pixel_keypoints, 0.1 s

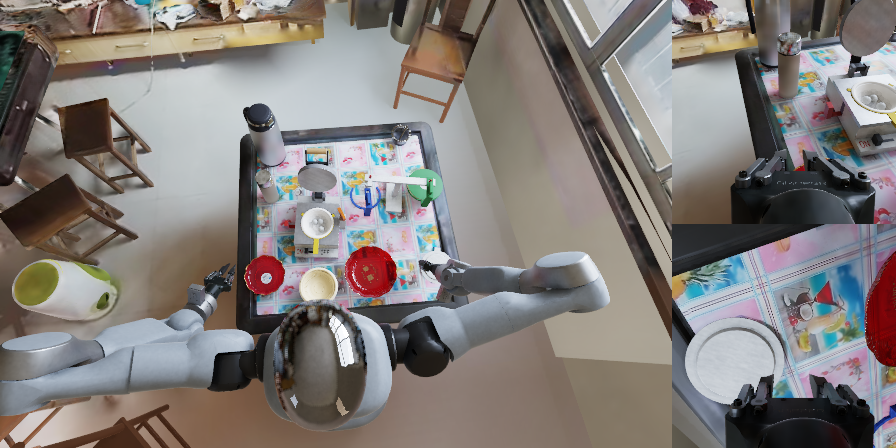R 358 159 1312, -11 -7 99, -96 -27 -12, 43. L -372 149 1160, 17 -48 86, 98 20 -8, 21. Camera 1361, 0 -34 -94

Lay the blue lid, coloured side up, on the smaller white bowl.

R608556515607547511589544516 L380595500403564500390560500
